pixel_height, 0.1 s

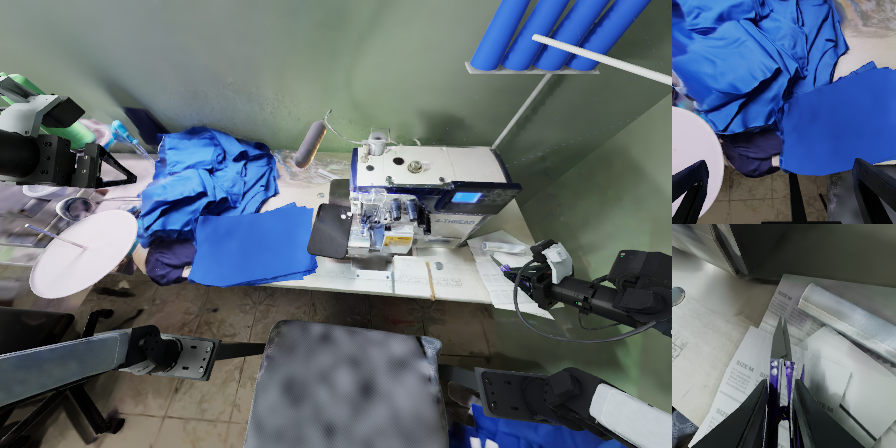R 431 520 150, -33 74 58, 89 4 46, 19. L -429 252 256, 4 89 46, 100 0 -8, 98. Camera 566, -3 86 51, 100 4 0

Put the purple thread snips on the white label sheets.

R514276034505485501495 L101176314
